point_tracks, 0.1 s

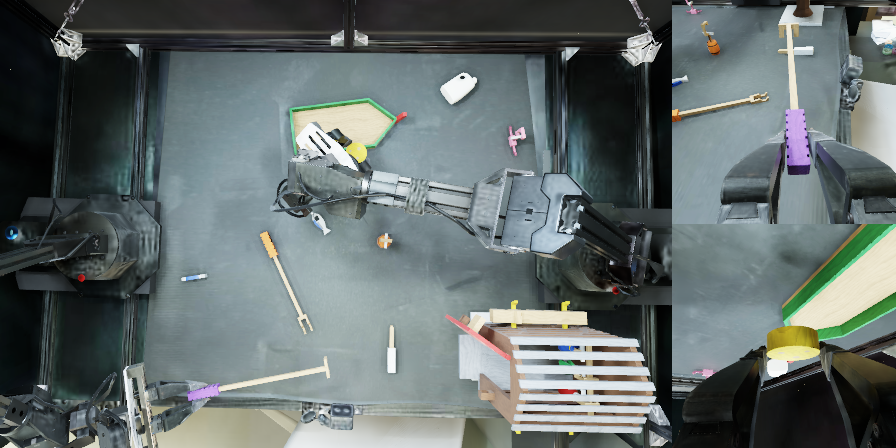R 38 -134 799, 39 -28 88, -64 -77 4, 39. L -230 289 728, 94 -16 30, 19 98 -6, 16. Camera 870, -2 -7 -100
0: (330.6, 162.6, 0.694)
1: (366.2, 164.8, 0.798)
2: (346.2, 141.0, 0.800)
10: (125.9, 412.9, 0.693)
11: (203.8, 403.0, 0.727)
12: (200.4, 382.0, 0.729)

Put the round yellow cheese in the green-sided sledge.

0: (332.5, 144.5, 0.705)
1: (367.6, 146.1, 0.808)
2: (349.5, 125.5, 0.810)
10: (125.9, 412.8, 0.693)
11: (203.1, 398.3, 0.728)
12: (201.1, 386.5, 0.729)
